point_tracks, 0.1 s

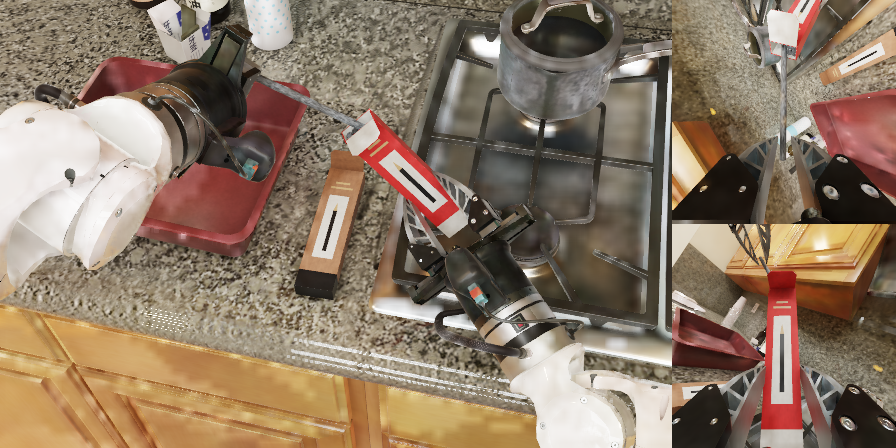R 96 -33 894, -49 -78 38, 75 -60 -28, 38. L -86 -140 799, 31 -38 87, -46 74 48, 16. Camera 839, -7 -60 -79
0: (489.5, 284.2, 0.848)
1: (405.3, 209.1, 0.902)
2: (447.4, 175.8, 0.886)
10: (186.9, 109.3, 0.695)
11: (237.8, 92.2, 0.808)
12: (253.5, 61.0, 0.791)

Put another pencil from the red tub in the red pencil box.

0: (489.6, 284.2, 0.848)
1: (410.3, 205.2, 0.900)
2: (442.3, 179.9, 0.887)
10: (187.9, 107.7, 0.696)
11: (240.5, 86.7, 0.807)
12: (252.3, 63.1, 0.794)
